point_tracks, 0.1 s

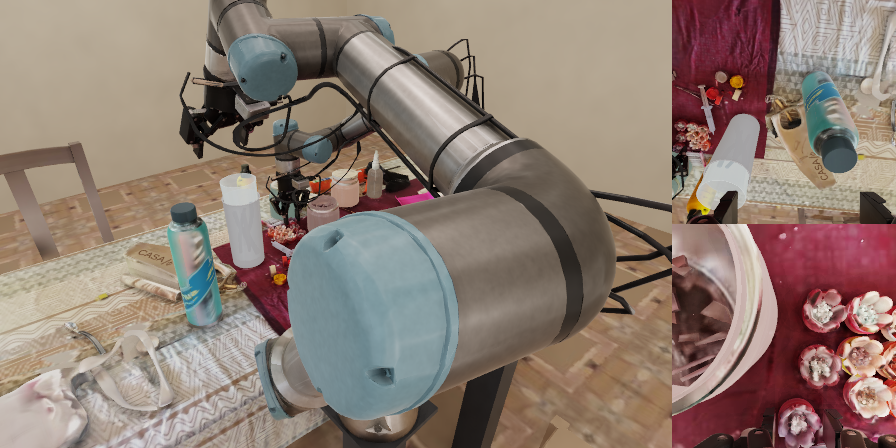R -146 -17 1345, 0 87 50, -81 30 -51, 39. L -215 -141 763, -30 58 76, -74 36 -57, 87. Camera 688, 0 -86 -50
0: (289.6, 185.5, 1.285)
1: (299.4, 216.2, 1.360)
2: (284.0, 221.4, 1.330)
10: (227.2, 96.2, 0.672)
11: (193.8, 156.3, 0.732)
12: (245.7, 141.7, 0.794)

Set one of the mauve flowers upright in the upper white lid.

0: (289.6, 186.6, 1.287)
1: (299.4, 217.2, 1.362)
2: (284.1, 222.4, 1.332)
10: (227.2, 96.2, 0.672)
11: (193.8, 156.3, 0.732)
12: (245.7, 141.6, 0.794)
